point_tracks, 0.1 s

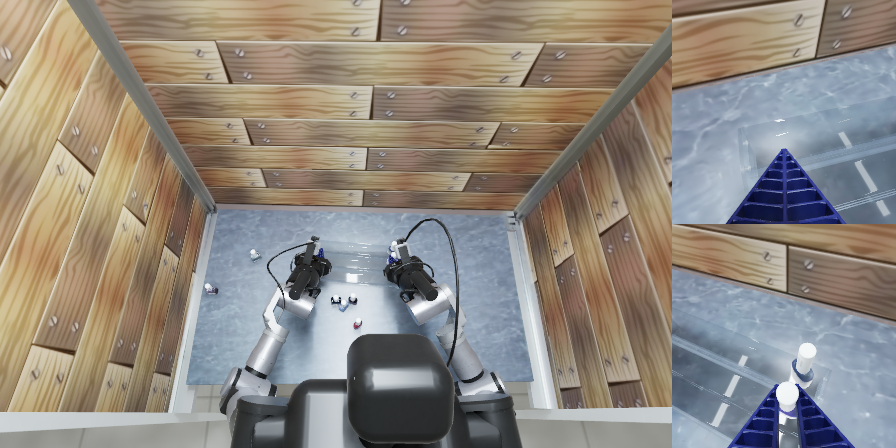R 189 104 1242, -26 -42 87, 94 -31 13, 16. L -52 91 1318, 27 -50 82, 95 27 -16, 0. Camera 1302, -2 -45 -89
0: (408.6, 275.2, 1.138)
1: (388.2, 257.3, 1.240)
2: (398.1, 253.9, 1.244)
10: (310.0, 270.6, 1.219)
11: (324.0, 250.8, 1.316)
12: (318.6, 249.2, 1.319)

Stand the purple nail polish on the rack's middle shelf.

0: (407.7, 277.3, 1.155)
1: (390.1, 258.8, 1.259)
2: (395.6, 257.0, 1.261)
10: (309.7, 271.3, 1.221)
11: (323.7, 251.7, 1.319)
12: (318.3, 250.1, 1.322)
